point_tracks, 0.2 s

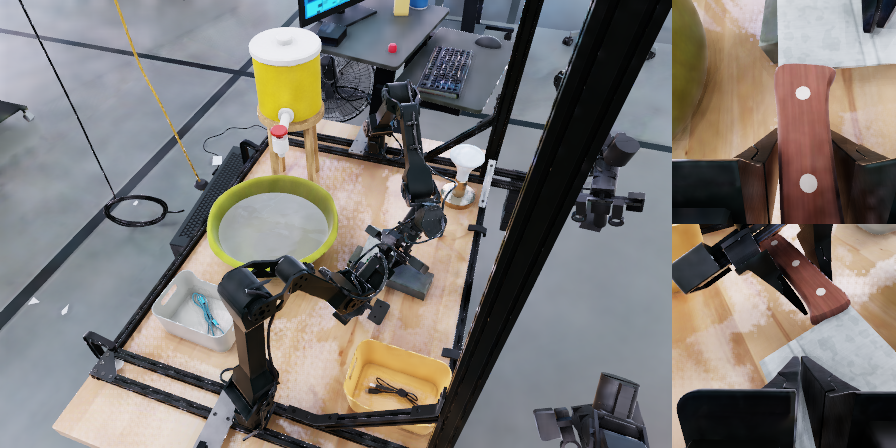R 106 123 1149, -57 82 7, -68 -52 51, 0. L 31 167 1130, -2 4 100, 88 48 0, 23. Camera 971, -1 -69 -72
0: (407.4, 234.3, 1.141)
1: (381.9, 276.3, 1.144)
2: (376.0, 271.6, 1.154)
10: (351.1, 298.7, 1.010)
11: (356.4, 297.0, 1.130)
12: (340.8, 288.5, 1.130)

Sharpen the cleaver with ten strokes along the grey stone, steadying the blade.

0: (396.4, 230.6, 1.150)
1: (371.4, 272.4, 1.154)
2: (365.6, 267.8, 1.164)
10: (339.4, 294.3, 1.018)
11: (340.9, 290.7, 1.138)
12: (333.7, 286.9, 1.138)
